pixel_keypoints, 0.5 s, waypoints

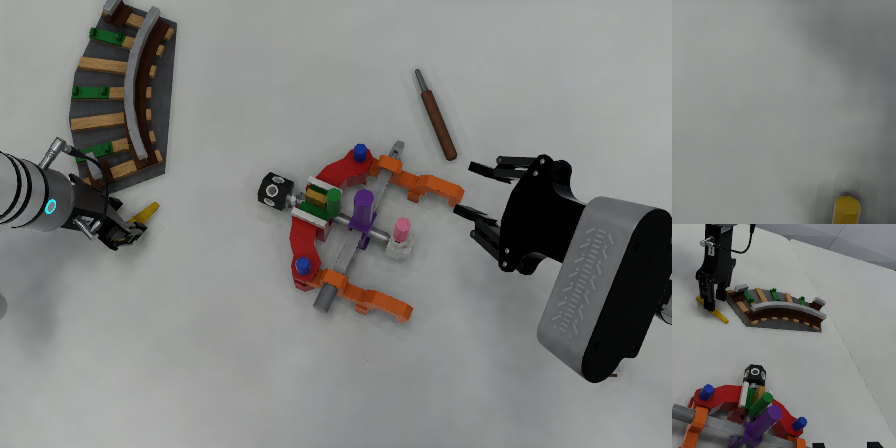R 114 -24 609, -54 -32 78, 30 -94 -18, 29. L -226 -6 812, 21 11 97, -71 -66 23, 33. Camera 790, 0 -35 -93

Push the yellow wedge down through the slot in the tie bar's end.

R766532500635495499654415501 L236479522279473519314526518
